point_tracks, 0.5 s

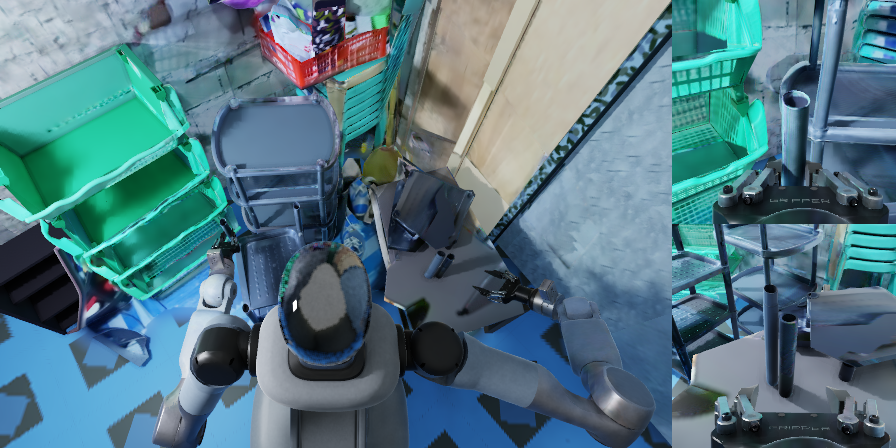R 474 181 1270, -61 -21 77, 67 -66 35, 69. L -378 24 1371, -12 -58 81, 99 -12 6, 23. Camera 1370, 0 -47 -88
0: (516.1, 292.1, 1.178)
1: (473.4, 289.2, 1.254)
2: (488.1, 269.8, 1.285)
10: (225.3, 252.4, 1.274)
11: (235.2, 230.0, 1.372)
12: (222.8, 231.5, 1.369)

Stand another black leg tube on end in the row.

0: (516.1, 292.0, 1.178)
1: (473.4, 289.3, 1.254)
2: (488.1, 269.7, 1.285)
10: (224.5, 250.7, 1.263)
11: (231.1, 228.4, 1.359)
12: (225.4, 229.1, 1.358)
